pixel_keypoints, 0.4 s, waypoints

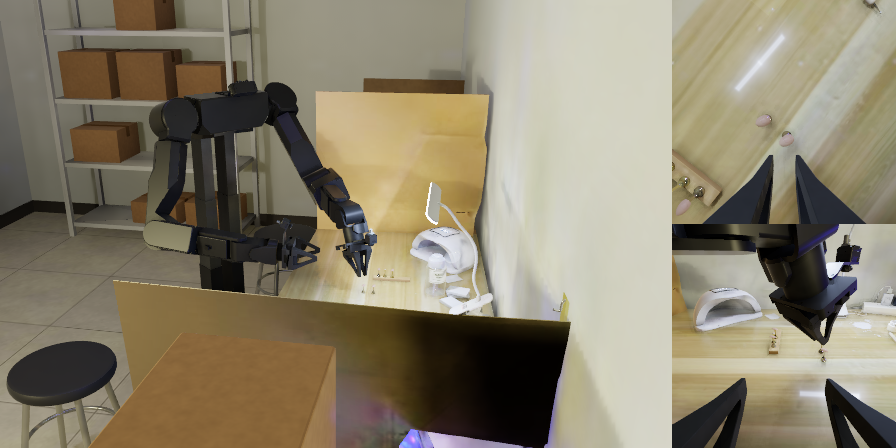R -63 90 1836, 99 7 -9, -10 35 -93, 60. L 73 139 1776, 21 98 -4, -87 16 -47, 17. Camera 797, 0 -94 -34

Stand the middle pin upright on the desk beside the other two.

R439541500481536502477554498 L517501495521564495530561493
